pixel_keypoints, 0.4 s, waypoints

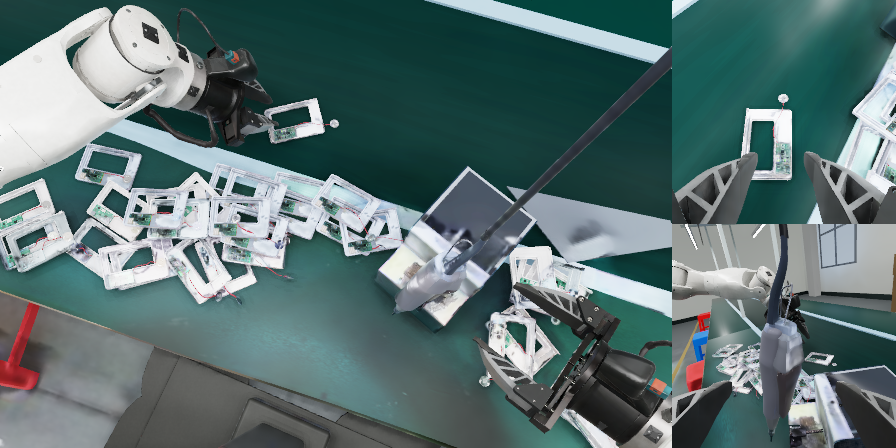R 183 107 594, -76 -56 35, 65 -66 37, 81. L -107 -172 827, 57 10 82, 24 93 -27, 37. Camera 832, 0 -28 -96

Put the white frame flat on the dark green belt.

done
